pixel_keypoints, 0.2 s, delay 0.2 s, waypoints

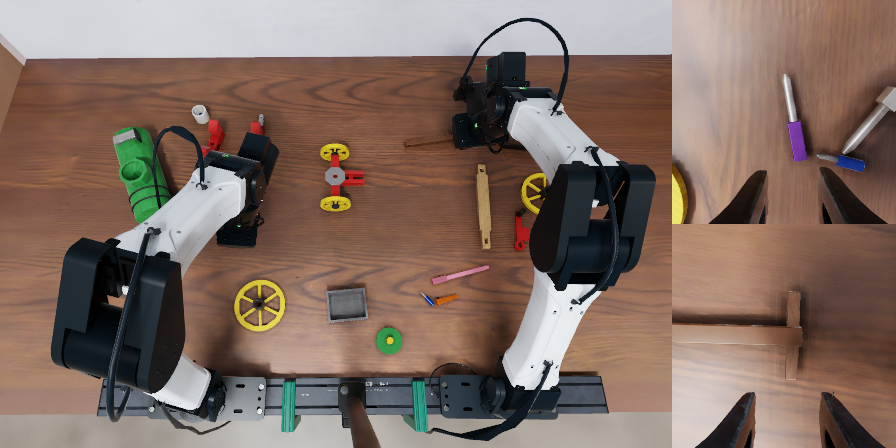R 274 -188 843, -7 -3 100, 99 -15 6, 27. L -194 14 757, -30 30 91, -1 -95 31, 24. Camera 794, 0 -34 -94

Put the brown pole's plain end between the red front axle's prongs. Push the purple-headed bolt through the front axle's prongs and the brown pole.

R652352501617371501636368500 L414472528404494517404521518
